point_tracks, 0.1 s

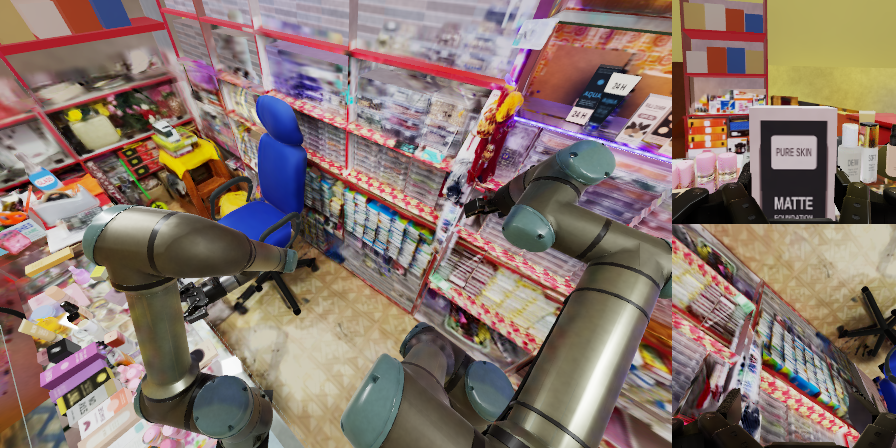R 402 -26 732, -2 24 97, -100 3 -3, 87. L -520 285 836, -79 46 -40, -61 -57 54, 62. Camera 925, 1 -69 -73
0: (511.1, 200.1, 0.616)
1: (501.6, 213.8, 0.734)
2: (463.1, 214.9, 0.731)
10: (207.7, 293.4, 0.884)
11: (166.6, 305.5, 0.858)
12: (173.8, 325.3, 0.813)

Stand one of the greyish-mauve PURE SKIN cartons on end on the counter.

10: (209.1, 295.6, 0.883)
11: (167.4, 306.5, 0.856)
12: (174.2, 326.8, 0.811)
